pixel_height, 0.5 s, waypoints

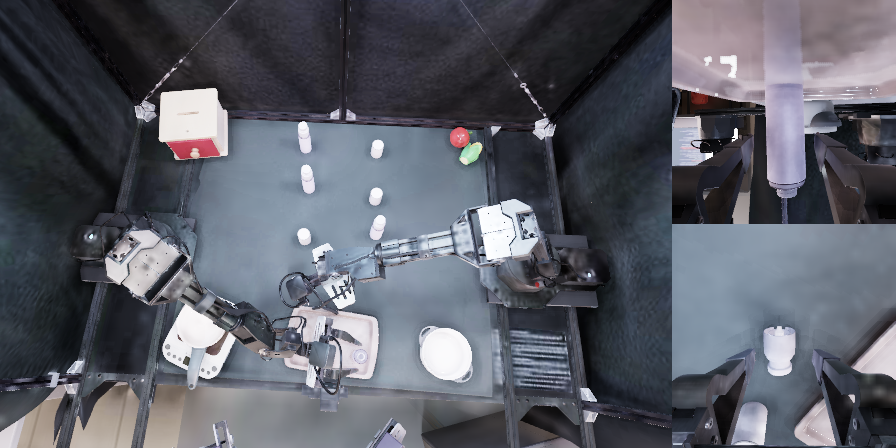R -1 983 174, -1 100 0, 41 0 -91, 49. L 47 962 -2, 91 38 -16, 18 -3 98, 50. Camera 1015, 0 95 32, 100 0 0

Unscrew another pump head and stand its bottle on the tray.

R342275082487510538502 L338341075499496500501
